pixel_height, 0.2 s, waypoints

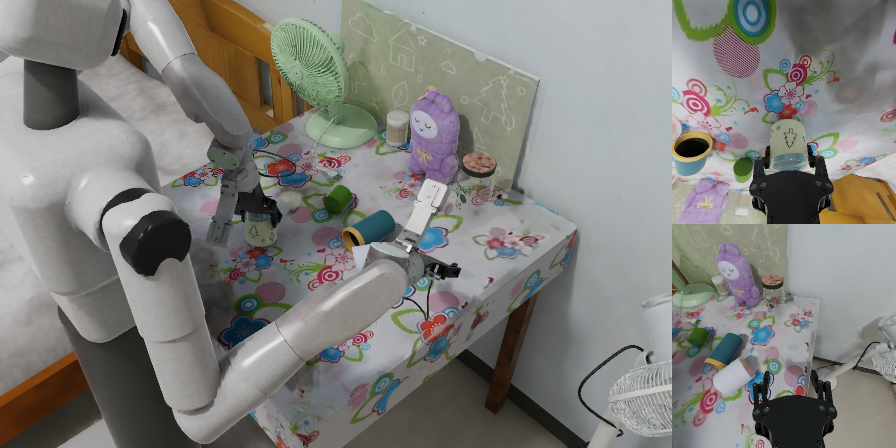R 175 854 835, 43 58 69, 85 0 -52, 70. L -161 932 1035, 10 96 26, -96 2 28, 60. Camera 1000, 0 68 74, 100 0 0

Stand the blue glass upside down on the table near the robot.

L258215074482494500459
